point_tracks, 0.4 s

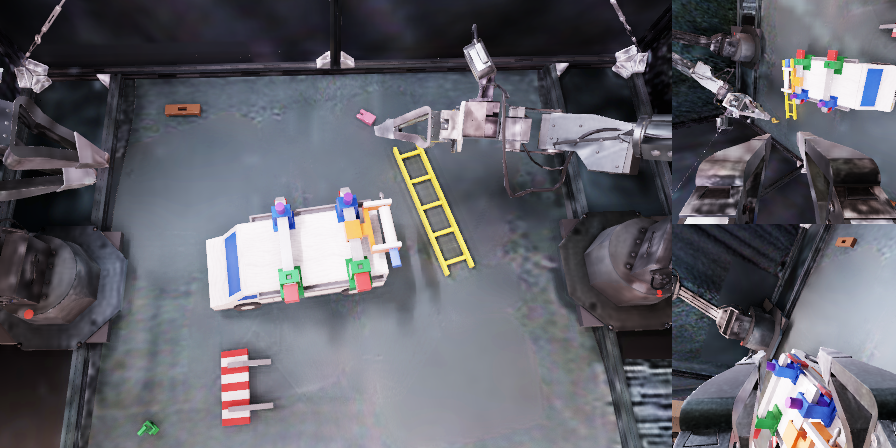R 70 -132 686, -96 -11 26, 27 -12 95, 36. L -214 -49 422, 72 21 66, -68 38 62, 22. Camera 822, 1 -34 -94
0: (473.9, 136.0, 0.654)
1: (382.1, 129.1, 0.659)
2: (389.1, 131.4, 0.712)
10: (-91.5, 119.1, 0.342)
11: (80.2, 178.7, 0.435)
12: (98.2, 156.4, 0.409)

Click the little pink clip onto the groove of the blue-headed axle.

0: (457.3, 103.5, 0.647)
1: (365.8, 91.7, 0.665)
2: (379.5, 91.0, 0.715)
10: (-91.9, 118.9, 0.342)
11: (80.0, 178.4, 0.434)
12: (97.9, 156.2, 0.409)
